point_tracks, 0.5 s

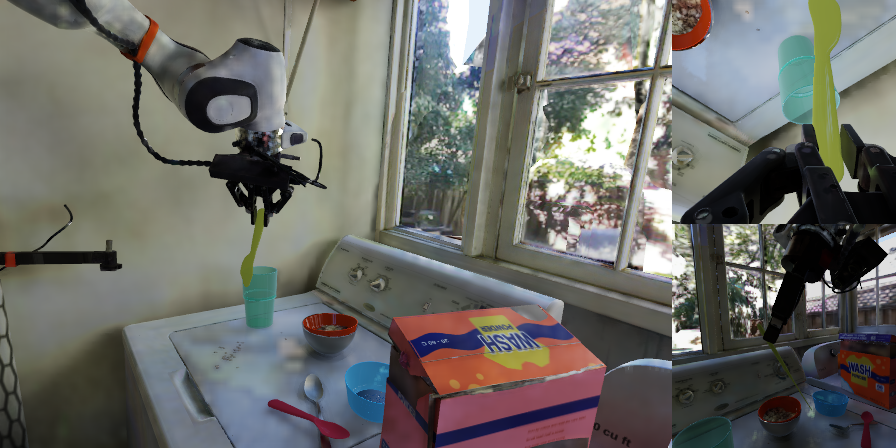R -160 -11 811, -11 79 60, -99 -16 4, 20. Camera 422, 7 -98 -16
0: (259.3, 168.9, 0.739)
1: (269.3, 220.5, 0.811)
2: (250.8, 217.4, 0.812)

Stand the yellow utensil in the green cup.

0: (254.5, 164.8, 0.748)
1: (261.4, 213.8, 0.825)
2: (251.8, 213.2, 0.823)
